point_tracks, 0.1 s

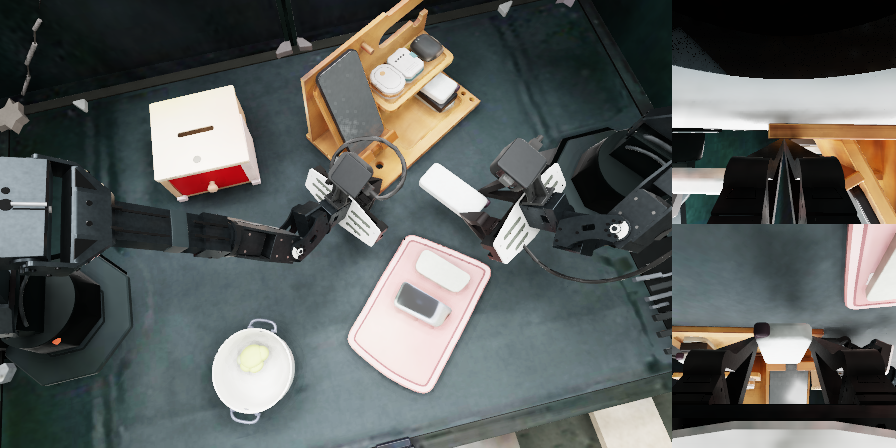R 210 -30 623, -51 -19 84, -65 72 -23, 46. L 70 -69 697, 67 -48 57, -70 -66 27, 0. Camera 665, -5 -32 -95
0: (550.6, 218.7, 0.523)
1: (487.7, 188.8, 0.631)
2: (462.6, 219.9, 0.615)
10: (329.2, 216.7, 0.629)
11: (373.0, 179.5, 0.700)
12: (381.6, 187.0, 0.695)

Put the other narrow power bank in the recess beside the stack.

0: (540.0, 196.9, 0.541)
1: (480.3, 172.3, 0.648)
2: (458.5, 197.0, 0.636)
10: (325.0, 220.6, 0.646)
11: (366.2, 185.6, 0.722)
12: (374.6, 192.9, 0.717)
